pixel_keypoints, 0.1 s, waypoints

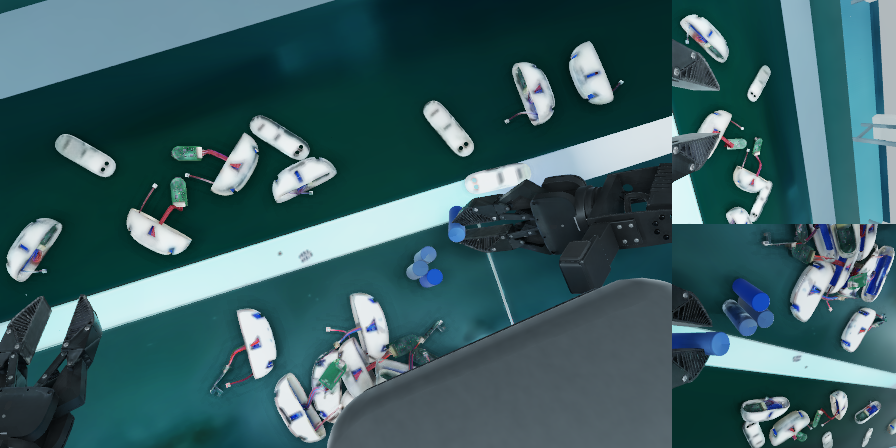R 167 0 763, -71 12 69, -45 -83 -32, 21. L -294 92 632, -2 -70 71, 100 -4 -2, 42. Camera 837, 0 -16 -99

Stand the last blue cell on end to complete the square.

R729497528641541504633507514 L190781500260625500200628500
